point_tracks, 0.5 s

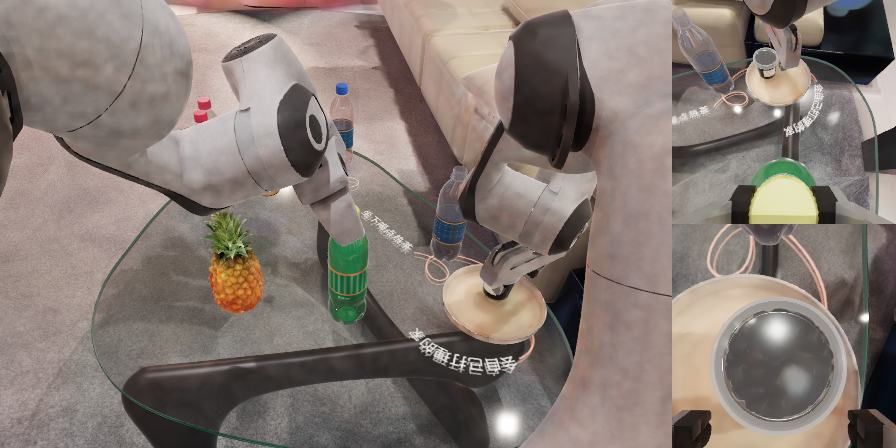R 338 104 939, -9 75 66, 85 -28 44, 78. L 19 -12 735, 41 65 64, 20 62 -76, 30. Camera 743, 1 -77 -63
0: (539.9, 232.3, 0.860)
1: (498.1, 288.2, 0.918)
2: (534.6, 270.9, 0.961)
10: (312.9, 155.6, 0.659)
11: (352.6, 226.8, 0.716)
12: (344.9, 206.0, 0.754)

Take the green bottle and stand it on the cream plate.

0: (539.8, 229.6, 0.786)
1: (471.4, 277.7, 0.812)
2: (483.3, 253.6, 0.894)
10: (312.9, 155.6, 0.659)
11: (350.2, 220.3, 0.728)
12: (347.1, 212.0, 0.743)
